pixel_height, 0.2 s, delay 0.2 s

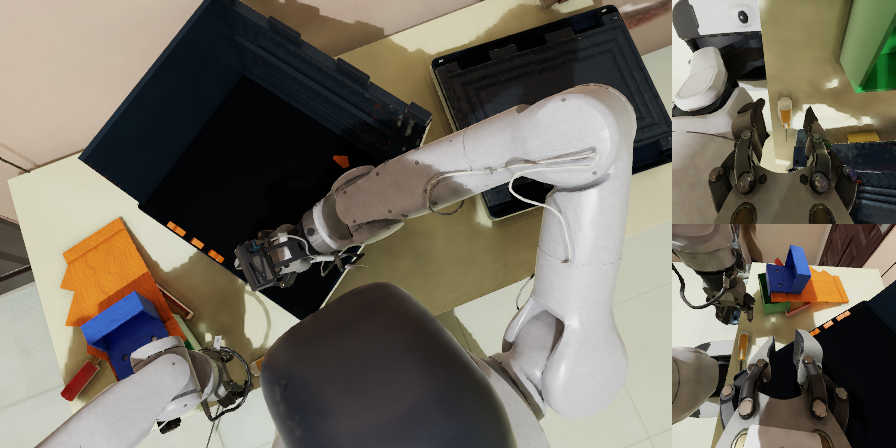R -146 964 100, -78 50 -37, -43 0 90, 25. L -186 1095 -68, 21 98 -5, -44 14 89, 49. Camera 1166, 0 98 19, 100 0 0

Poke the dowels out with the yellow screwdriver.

R247274202500500500501 L270360059503500501501
